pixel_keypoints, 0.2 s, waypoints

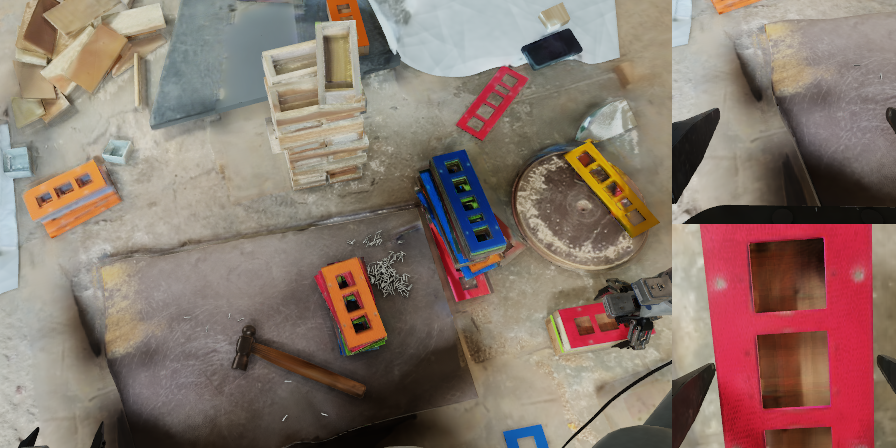R 560 208 1167, -21 44 87, -15 -90 42, 101. L -426 324 895, -8 -48 87, 100 -8 5, 101. Camera 1161, 0 -42 -91

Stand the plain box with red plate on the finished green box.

R811615478781688478759599481 L209880500
